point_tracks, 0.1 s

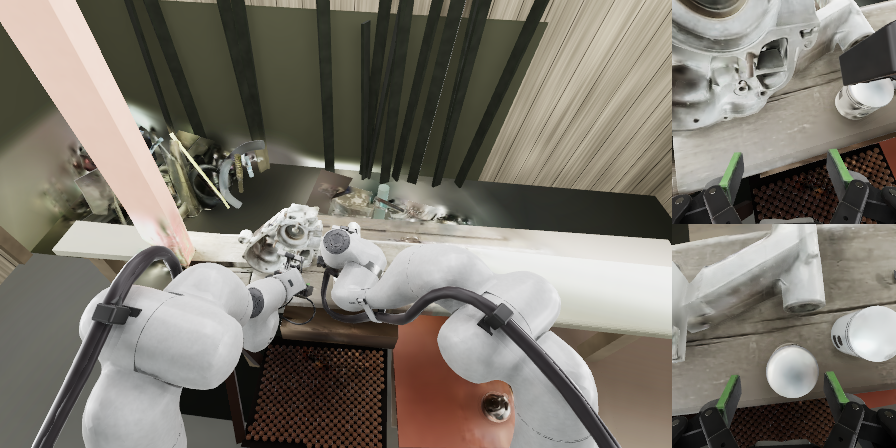R 13 157 1154, 3 33 94, 99 14 -8, 85. L -135 195 1109, 19 3 98, 95 25 -19, 85. Camera 1086, 2 -66 -75
0: (339.1, 261.4, 1.041)
1: (325.0, 267.0, 1.159)
2: (354.9, 271.5, 1.150)
10: (283.2, 288.2, 0.991)
11: (310.3, 286.9, 1.099)
12: (281.0, 278.1, 1.119)

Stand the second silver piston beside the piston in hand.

0: (341.6, 262.8, 1.006)
1: (326.9, 269.8, 1.122)
2: (357.9, 274.2, 1.113)
10: (283.1, 288.3, 0.991)
11: (310.2, 286.9, 1.099)
12: (281.1, 278.2, 1.119)
